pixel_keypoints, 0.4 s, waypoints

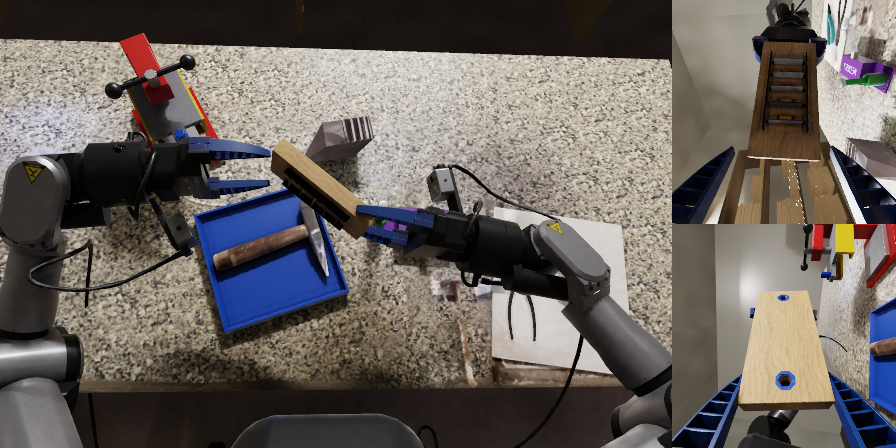R 33 -4 671, -97 -22 -11, -16 25 95, 80. L -108 -81 664, 98 -7 17, -14 31 94, 96. Camera 848, 6 -34 -94

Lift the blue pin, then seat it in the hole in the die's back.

R562519512486477567488481510 L304427529394449519382355554
